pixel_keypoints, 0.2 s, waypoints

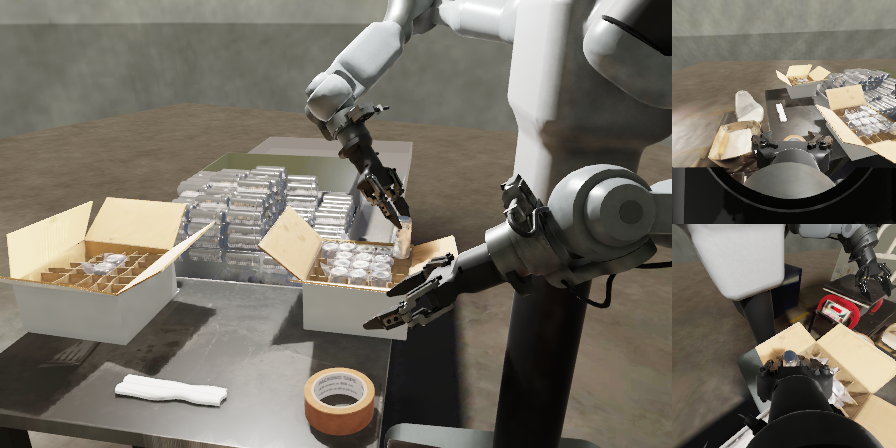R 132 -4 1035, 49 85 -18, -69 25 -68, 32. L 56 109 676, -76 40 51, 40 -32 86, 89. Camera 553, 0 -93 -36

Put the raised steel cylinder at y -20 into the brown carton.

R536430504569503494564507516
